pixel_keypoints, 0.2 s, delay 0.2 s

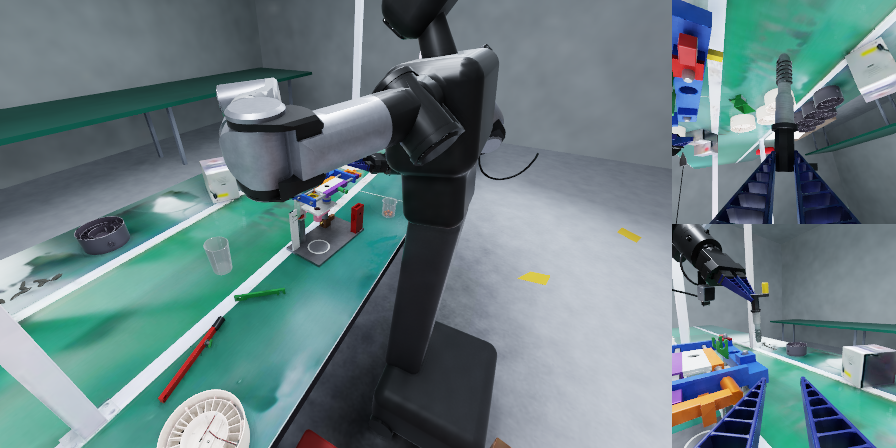R 38 -224 1071, -93 -1 -37, -31 -55 78, 34. L -185 -215 892, -5 20 98, -98 -19 -2, 19. Camera 644, 0 -83 -56

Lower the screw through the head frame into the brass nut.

R540411500512410504508404496 L447347489452378492459380490
